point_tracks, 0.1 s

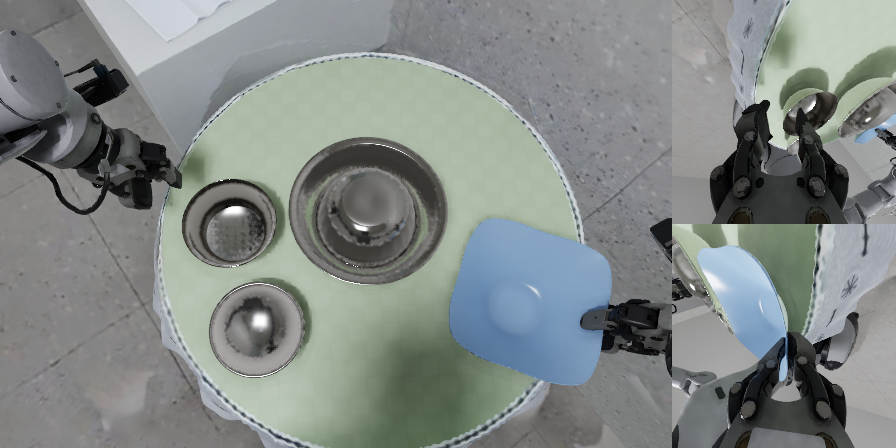R 318 124 659, -64 4 77, 69 48 54, 1. L -228 -53 687, 31 26 92, 92 -32 -22, 32. Camera 715, 0 -34 -94
0: (698.8, 333.5, 0.567)
1: (583.8, 319.1, 0.654)
2: (591.0, 325.5, 0.665)
10: (96.5, 147.9, 0.577)
11: (179.6, 177.3, 0.682)
12: (146.0, 190.5, 0.693)

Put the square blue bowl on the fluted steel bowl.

0: (720.3, 328.2, 0.536)
1: (596.8, 313.1, 0.623)
2: (603.6, 319.4, 0.634)
10: (96.8, 147.8, 0.577)
11: (179.8, 177.4, 0.682)
12: (146.1, 190.5, 0.693)
